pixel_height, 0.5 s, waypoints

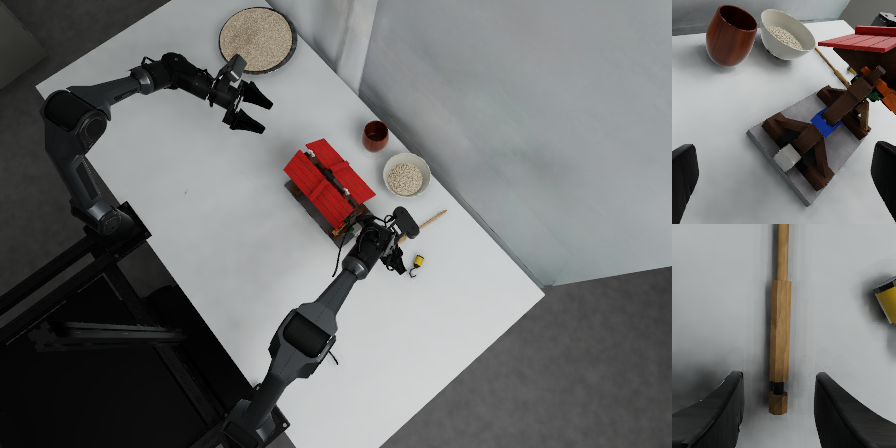R 132 1091 227, 21 97 13, 54 -1 -84, 39. L -182 962 532, 85 43 -31, -8 -46 -88, 96. Camera 1132, 0 97 26, 100 0 0

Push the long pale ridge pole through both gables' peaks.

R388247016500500500499 L262115170500500500501
